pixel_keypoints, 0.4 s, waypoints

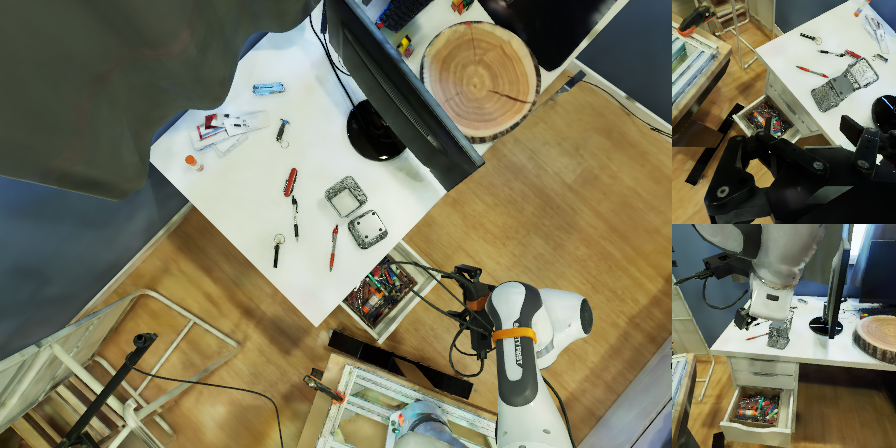R 266 171 1197, -60 -1 80, -11 -99 -9, 88. Camera 1474, 0 -10 -99

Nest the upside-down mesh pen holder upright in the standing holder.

R617604570572602554589546558
